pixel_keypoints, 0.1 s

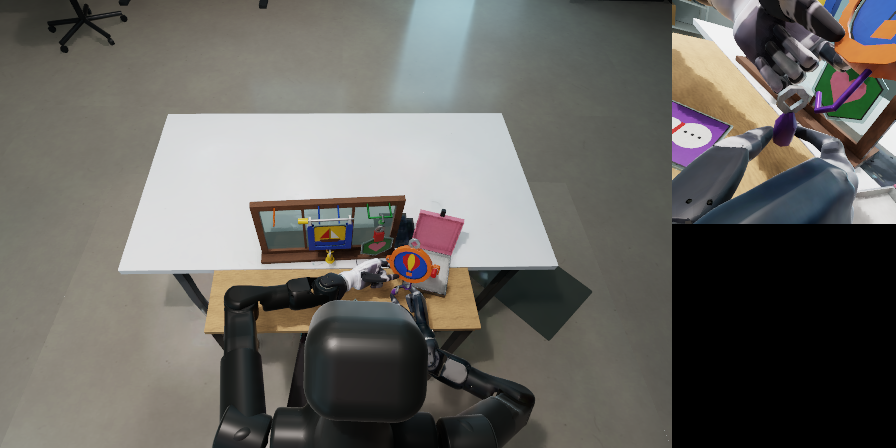R 173 203 1200, -79 -45 42, 54 -83 13, 16, tips 1 92 167, 1 132 180, -12 97 120, -32 101 120, -51 103 118. L 182 144 1137, 93 20 -30, 36 -45 82, 12, tips -13 114 154, -13 154 160, 5 116 106, 20 117 104, 41 119 104. Camera 1200, 1 -56 -83

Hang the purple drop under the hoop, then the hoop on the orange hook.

R590633496553603494557594493t500500500i500500500 L523561500564572495562578504t500500500i500499500m500500500
